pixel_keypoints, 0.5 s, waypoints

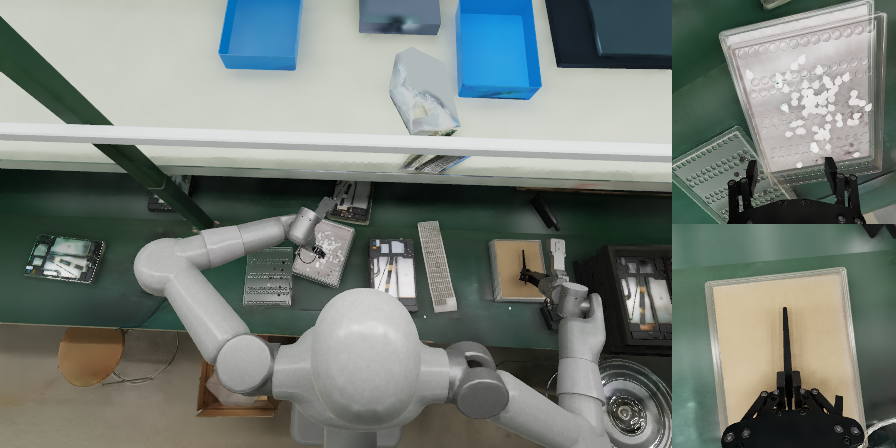R 632 160 1207, 4 -17 98, 100 8 -3, 7. L -86 86 1200, 0 30 95, 89 44 -14, 70. Camera 1282, -1 -30 -95

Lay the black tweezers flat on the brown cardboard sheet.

R707594503685575503690575503 L471524500487549499461529501
